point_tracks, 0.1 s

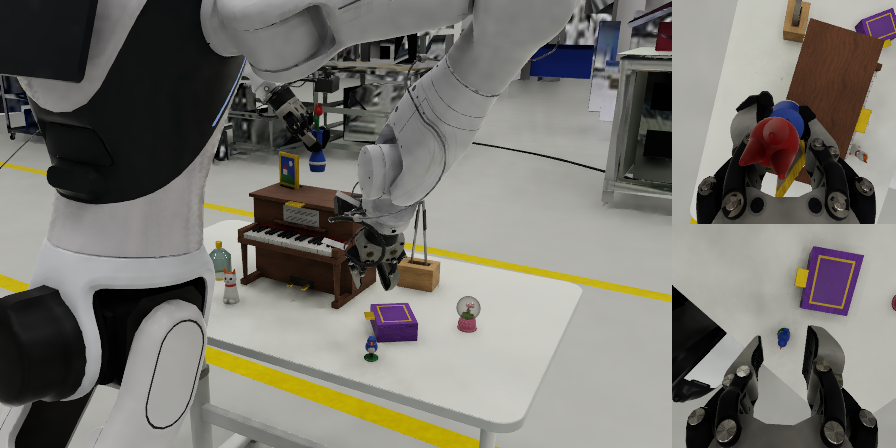R 58 96 1086, -12 72 69, 96 -8 26, 40. L -39 -172 1401, 62 78 9, -24 30 -92, 22. Camera 565, 0 -95 -31
0: (382.2, 230.3, 1.004)
1: (353.3, 282.5, 1.078)
2: (386.7, 278.8, 1.094)
10: (283.7, 101.7, 1.390)
11: (315.7, 147.0, 1.382)
12: (320.8, 143.4, 1.421)

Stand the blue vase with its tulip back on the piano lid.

0: (381.1, 243.6, 0.985)
1: (353.9, 295.7, 1.062)
2: (389.0, 293.0, 1.073)
10: (285.9, 101.5, 1.377)
11: (318.6, 146.9, 1.374)
12: (322.3, 144.5, 1.400)
